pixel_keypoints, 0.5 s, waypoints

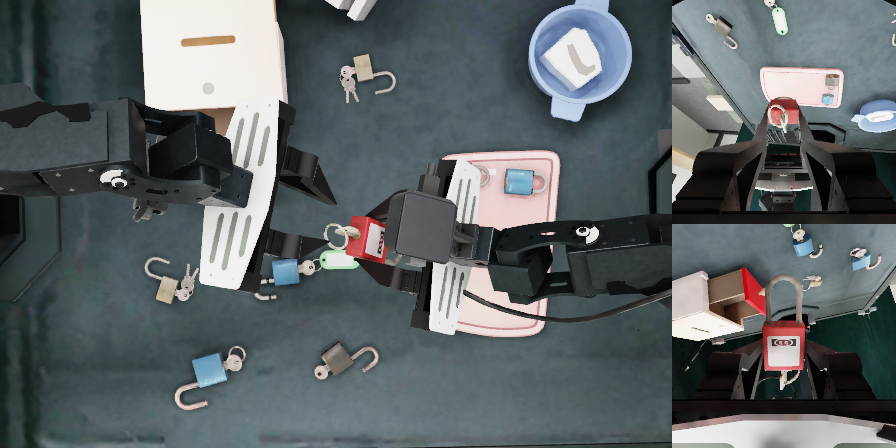R 32 15 680, -79 -6 61, -19 97 -14, 37. L -15 -4 615, 59 23 77, 19 -97 14, 32. Camera 869, 0 2 -100

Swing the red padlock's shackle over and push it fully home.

R650539505538508502534538509 L384438500489447500476540500
